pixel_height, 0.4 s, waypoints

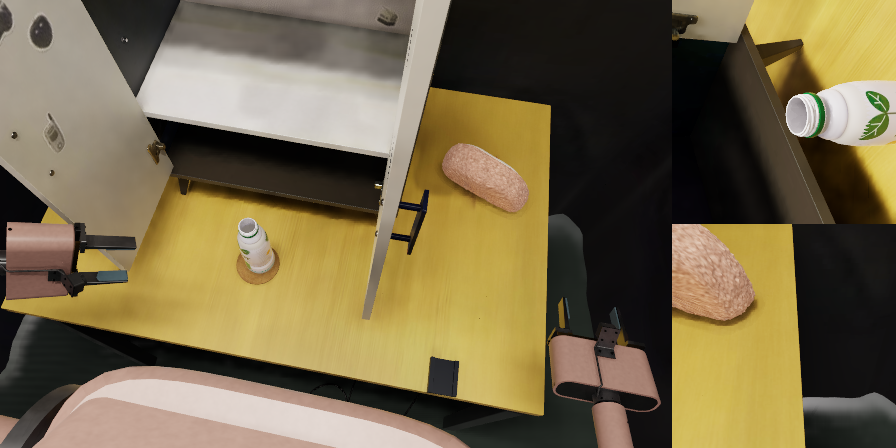R 430 855 227, 19 36 91, 98 -3 -20, 78. L -342 774 289, 85 49 21, -41 85 -34, 78. Camera 1132, 0 91 42, 100 0 0

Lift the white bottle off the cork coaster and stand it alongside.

R589312277 L160278325460448460500
